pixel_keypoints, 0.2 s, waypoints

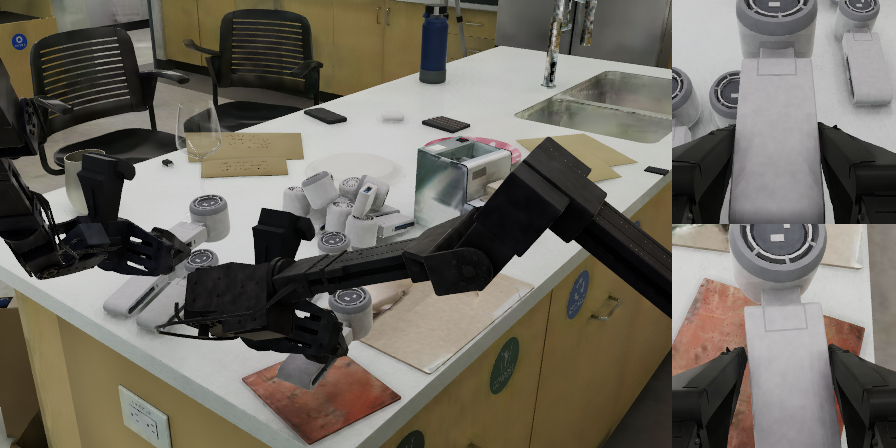R -15 144 867, 52 30 80, 80 14 -58, 47. L -226 32 982, 47 -3 88, 86 22 -46, 44. Camera 577, 0 -91 -42

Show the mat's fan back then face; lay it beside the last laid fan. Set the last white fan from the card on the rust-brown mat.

R426677505479694491494701520 L278566507347566517337560497
